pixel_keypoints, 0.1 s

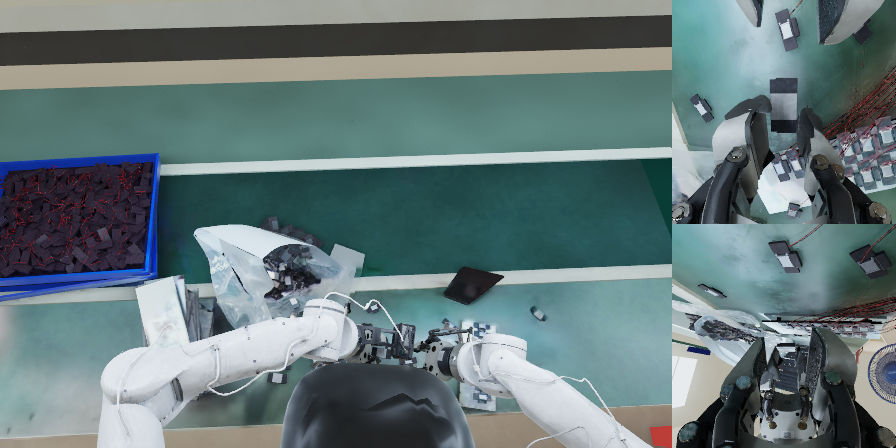R 162 292 1146, -54 16 82, -20 93 -31, 34. L 86 279 1153, 47 35 81, -14 94 -32, 19. Camera 1224, 1 -48 -88

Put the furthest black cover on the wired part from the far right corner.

R614705500576684499572718501 L519676501542698503543684498
